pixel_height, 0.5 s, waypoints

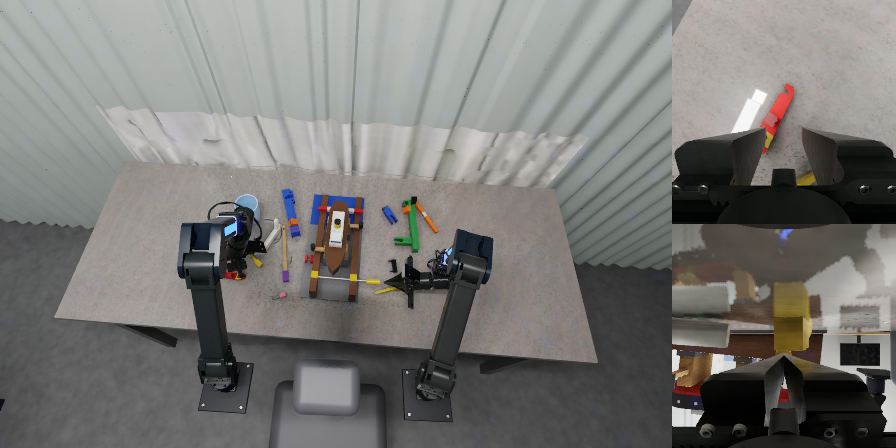R 170 1139 394, -93 35 8, -9 0 -100, 0. L -347 1104 446, -37 92 -12, -36 -2 93, 36. Camera 1173, 0 88 47, 100 0 0

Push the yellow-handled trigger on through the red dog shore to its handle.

R388283034500500500500 L229266064492422501501
